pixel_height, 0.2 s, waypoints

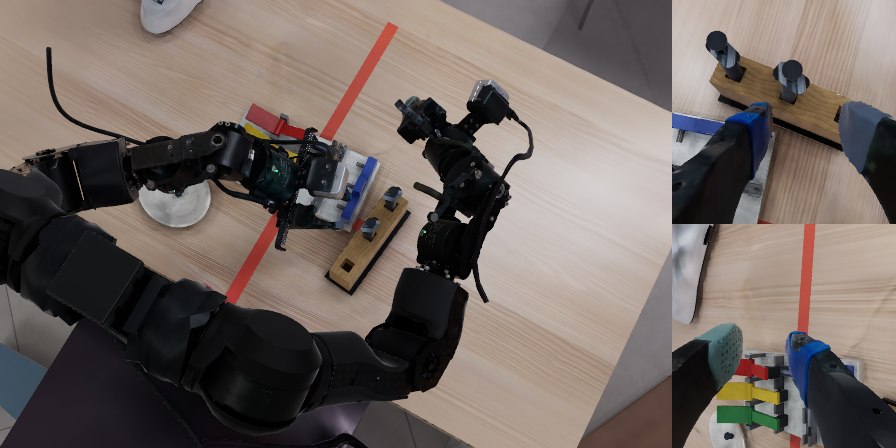R 111 1171 478, -27 62 74, 68 67 -32, 25. L 8 1203 348, 72 67 -18, -23 -1 -97, 33. Camera 1370, 0 96 26, 100 0 0

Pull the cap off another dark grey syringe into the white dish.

R418109200501500501500 L349212158501499501501
